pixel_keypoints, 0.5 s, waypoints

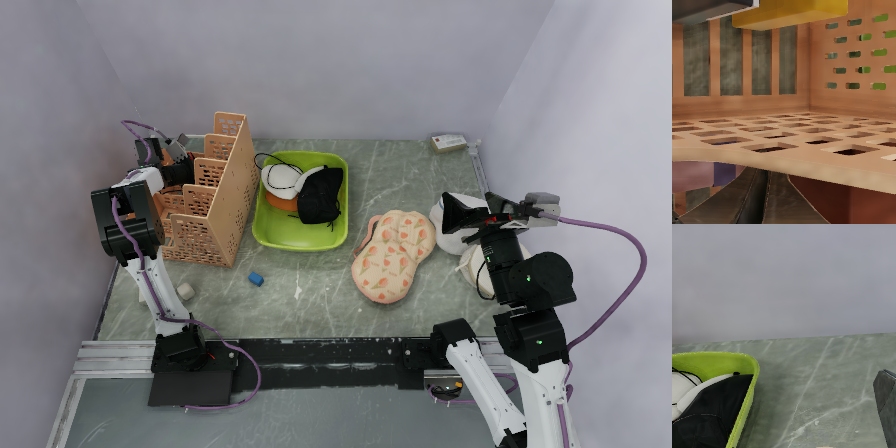R 244 -49 658, -15 -93 33, 95 -4 30, 90. L -365 -130 1089, 53 -24 81, 77 -26 -58, 0. Camera 957, 4 -52 -85

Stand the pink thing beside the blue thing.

R651555500606461499658459501 L346447504383436503379440503
